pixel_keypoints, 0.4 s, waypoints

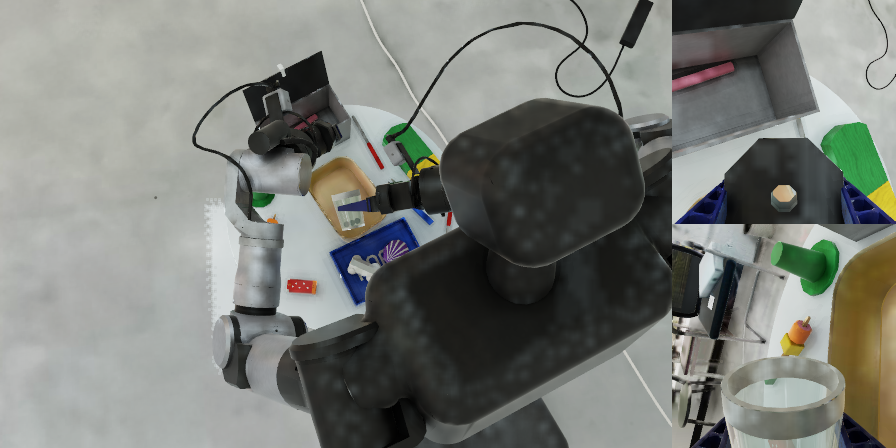R 23 -35 1326, -92 8 39, 38 -12 91, 54. L -32 -170 1295, 25 -37 90, 88 -31 -37, 60. Camera 1377, 0 -28 -96

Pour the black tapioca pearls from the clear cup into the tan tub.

R570465500508468514514479484 L470362533489330539471341524
